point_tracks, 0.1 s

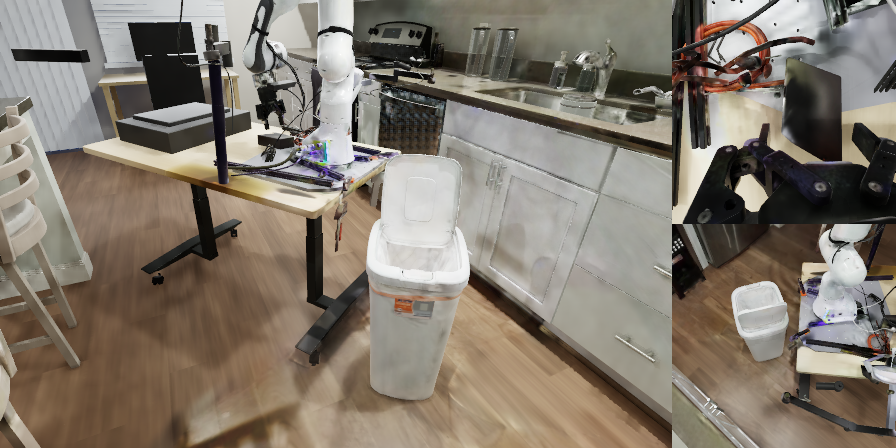R -260 -412 1580, 18 91 37, -54 40 -74, 88. Camera 314, 0 -87 -49
0: (268.3, 98.2, 1.536)
1: (283.4, 124.8, 1.620)
2: (266.4, 130.1, 1.540)

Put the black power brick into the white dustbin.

0: (269.5, 101.0, 1.529)
1: (284.7, 127.6, 1.613)
2: (267.5, 133.1, 1.534)
